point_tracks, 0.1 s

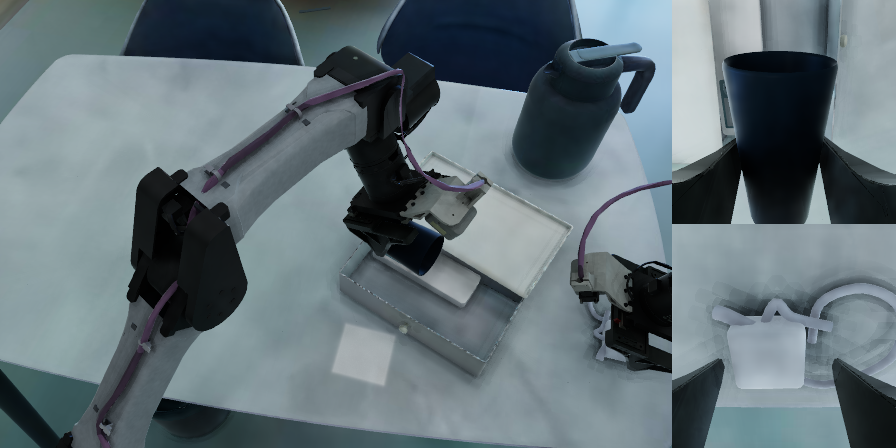R 412 156 776, -27 46 84, 28 -80 53, 83. L 78 15 747, 40 72 57, -60 68 -43, 54. Camera 766, -3 -56 -83
0: (703.3, 307.3, 0.674)
1: (631.9, 370.9, 0.748)
2: (632.0, 303.8, 0.803)
10: (360.3, 165.8, 0.679)
11: (378.4, 254.8, 0.731)
12: (409.0, 216.8, 0.763)

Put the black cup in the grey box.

0: (699.2, 309.8, 0.676)
1: (628.7, 374.4, 0.748)
2: (628.3, 307.1, 0.804)
10: (363.2, 169.6, 0.673)
11: (390.3, 249.5, 0.731)
12: (404.4, 232.7, 0.746)
